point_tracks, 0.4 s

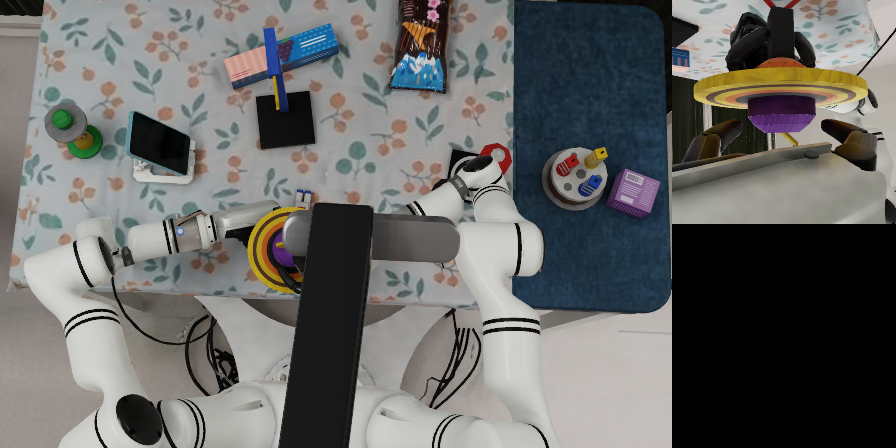R -64 41 1272, -76 -36 54, -54 82 -22, 66, tips -3 59 131, -2 143 138, -12 91 82, -30 90 78, -49 95 76. L -73 55 1355, 68 72 -14, 74 -66 14, 19, tips 15 76 132, 18 120 139, 22 87 83, 39 88 76, 57 95 71. Camera 1449, 0 -20 -98
0: (354.7, 281.0, 1.208)
1: (309.7, 227.7, 1.282)
2: (279.5, 273.1, 1.263)
3: (-0.003, 0.059, 0.131)
4: (-0.002, 0.143, 0.138)
5: (-0.012, 0.091, 0.082)
6: (-0.030, 0.090, 0.078)
7: (-0.049, 0.095, 0.076)
10: (244.0, 205.2, 1.372)
11: (300.8, 249.6, 1.358)
12: (283.3, 265.3, 1.352)
13: (0.015, 0.076, 0.132)
14: (0.018, 0.120, 0.139)
15: (0.022, 0.087, 0.083)
16: (0.039, 0.088, 0.076)
17: (0.057, 0.095, 0.071)

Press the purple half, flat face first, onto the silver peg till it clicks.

0: (391.7, 279.8, 1.186)
1: (351.1, 224.0, 1.268)
2: (312.7, 267.7, 1.240)
3: (-0.003, 0.060, 0.131)
4: (-0.002, 0.142, 0.138)
10: (244.2, 205.1, 1.371)
11: (296.6, 253.4, 1.355)
12: (287.6, 261.5, 1.353)
14: (0.018, 0.119, 0.138)
